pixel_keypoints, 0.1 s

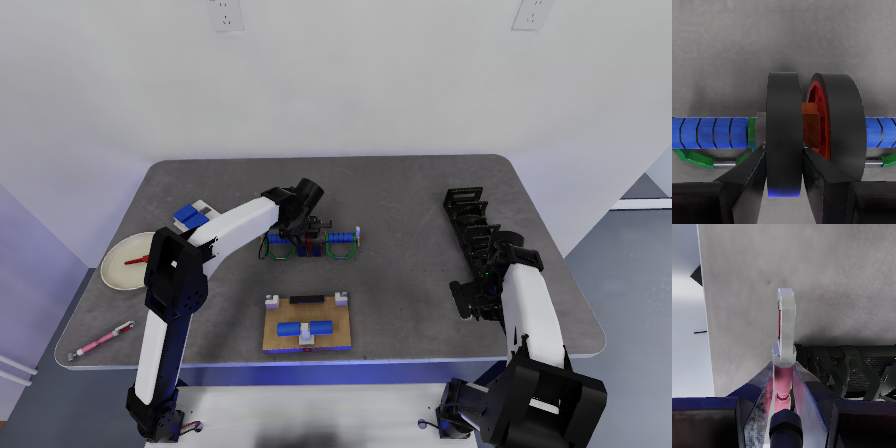R 343 187 755, 19 51 84, -14 -83 53, 13. L -96 25 914, 0 23 97, 100 -3 0, 24. Camera 815, 0 -64 -76

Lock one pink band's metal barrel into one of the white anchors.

R654590492647625496643613487 L458497506466511506460511506
